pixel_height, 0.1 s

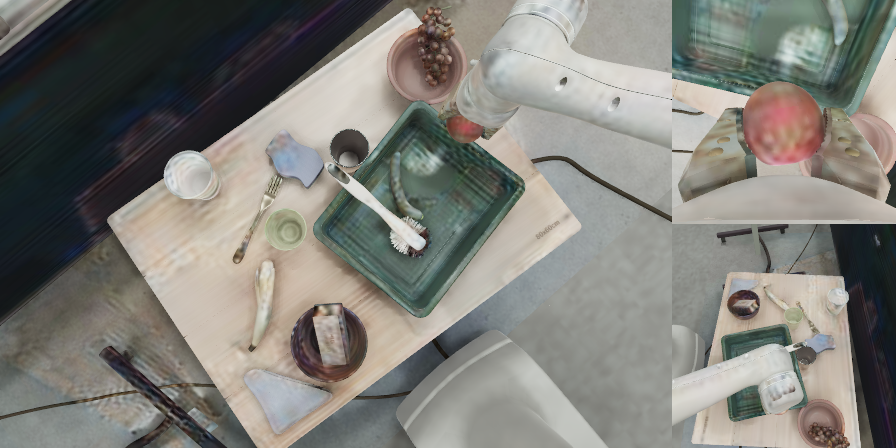R 219 729 246, 0 100 0, -91 0 42, 66. Camera 888, -1 100 9, 100 1 0

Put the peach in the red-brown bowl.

R461114155500505499460
